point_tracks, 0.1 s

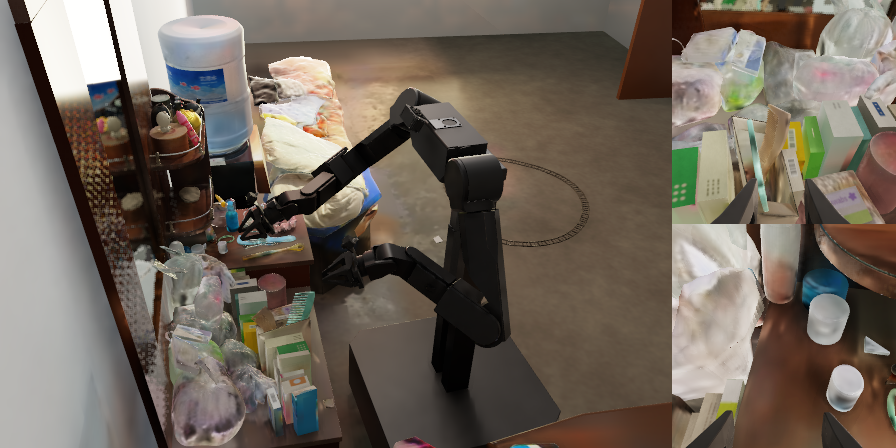R -286 29 2007, -84 54 5, -30 -54 79, 42. L -25 140 1735, -95 29 12, -9 -61 79, 23. Base. Camera 1254, 0 -83 -56
0: (275.5, 212.2, 2.001)
1: (244.7, 238.9, 1.983)
2: (240.9, 227.9, 2.031)
10: (369.8, 263.7, 1.721)
11: (326.1, 271.4, 1.752)
12: (327.3, 282.2, 1.718)
base: (0.000, 0.000, 0.000)

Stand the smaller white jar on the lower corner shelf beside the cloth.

0: (281.3, 208.0, 2.027)
1: (250.8, 234.1, 2.009)
2: (247.1, 223.3, 2.057)
10: (369.8, 263.7, 1.721)
11: (326.0, 271.3, 1.752)
12: (327.3, 282.2, 1.718)
